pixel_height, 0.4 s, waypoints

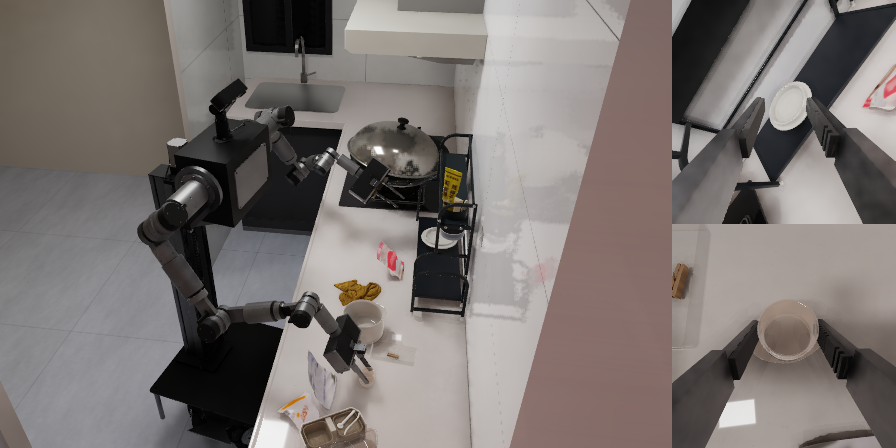R 93 1369 1206, 54 83 -14, -25 0 -97, 44. L 234 1179 1873, 81 47 -36, -59 64 -49, 35. Camera 1398, 0 56 83, 100 0 0

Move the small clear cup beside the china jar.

R366354102500497499494 L399202216500500500501
